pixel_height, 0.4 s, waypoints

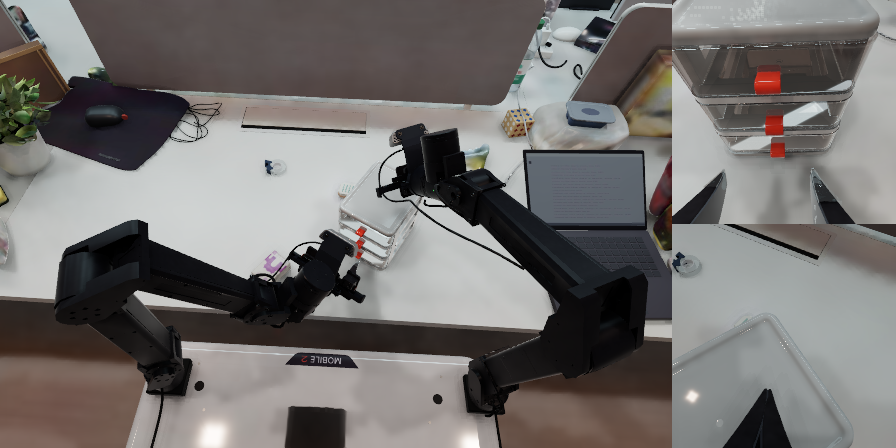R 148 631 544, -28 66 70, 93 0 37, 0. L 31 731 395, 50 44 74, 83 1 -56, 48. Camera 828, 2 83 55, 100 -2 0

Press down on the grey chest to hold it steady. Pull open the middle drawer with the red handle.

R398182175500500500500 L351254086499498500493
